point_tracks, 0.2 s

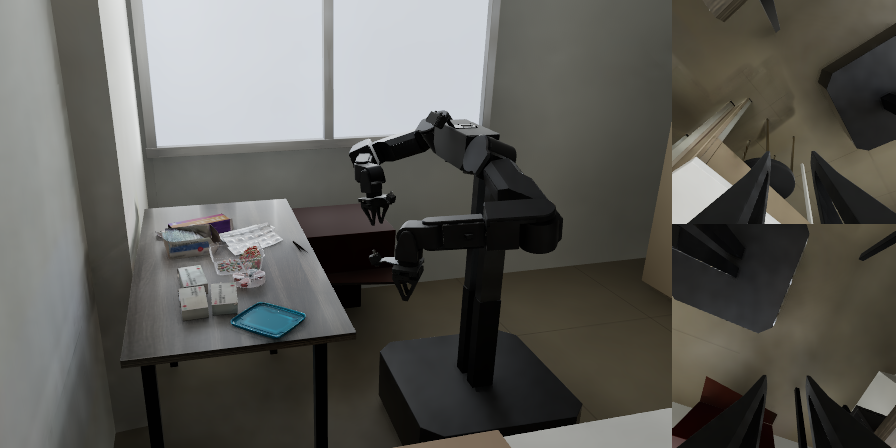R 146 -10 2175, 11 97 20, -82 20 -54, 34. L 190 187 1627, 0 94 34, 33 -32 89, 34. Base. Camera 829, 0 -94 -34
0: (373.6, 188.1, 2.151)
1: (382.7, 219.8, 2.190)
2: (370.9, 222.8, 2.160)
10: (409.1, 252.3, 1.586)
11: (409.4, 289.8, 1.651)
12: (404.7, 298.3, 1.603)
base: (0.000, 0.000, 0.000)

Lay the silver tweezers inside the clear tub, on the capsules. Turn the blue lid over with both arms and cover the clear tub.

0: (373.5, 188.1, 2.151)
1: (382.8, 219.7, 2.190)
2: (370.8, 222.8, 2.160)
base: (0.010, 0.002, -0.005)
